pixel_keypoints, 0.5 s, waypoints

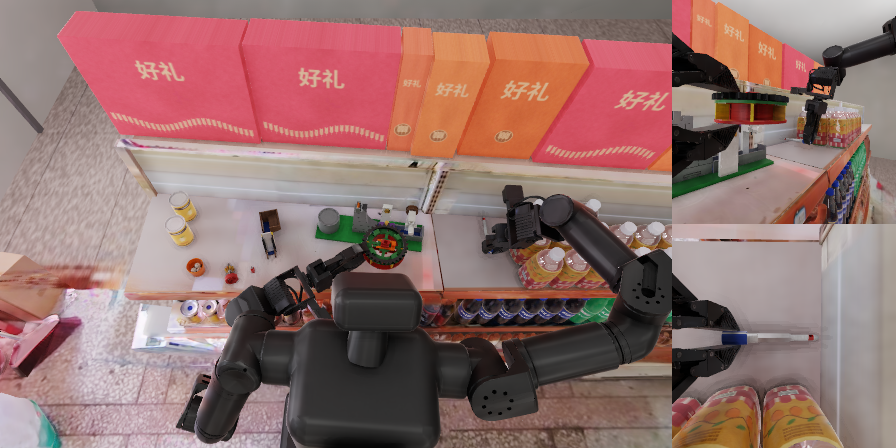R 475 78 1195, 0 34 94, 100 6 -2, 18. L 73 78 1056, 86 -44 27, 0 52 86, 42. Camera 1088, 1 -53 -85

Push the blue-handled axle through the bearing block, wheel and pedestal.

R669519498649536498657537499 L515538485557515448558514447
